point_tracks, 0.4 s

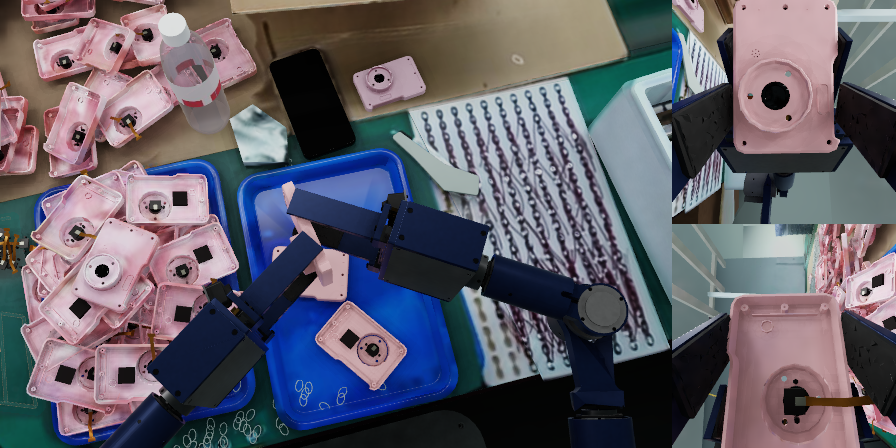R -31 -7 683, -95 -30 9, 0 29 96, 67. L -30 35 670, 67 -72 21, -1 -29 -96, 67. Camera 868, -1 -29 -96
0: (418.6, 252.6, 0.672)
1: (303.5, 203.0, 0.642)
2: (307.4, 228.8, 0.725)
10: (222.1, 350.0, 0.645)
11: (303.6, 248.4, 0.629)
12: (308.4, 268.9, 0.712)

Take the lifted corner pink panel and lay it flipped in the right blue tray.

0: (418.6, 252.6, 0.672)
1: (303.0, 200.0, 0.633)
2: (307.9, 231.3, 0.734)
10: (222.2, 349.9, 0.645)
11: (304.1, 249.5, 0.633)
12: (308.3, 267.6, 0.706)
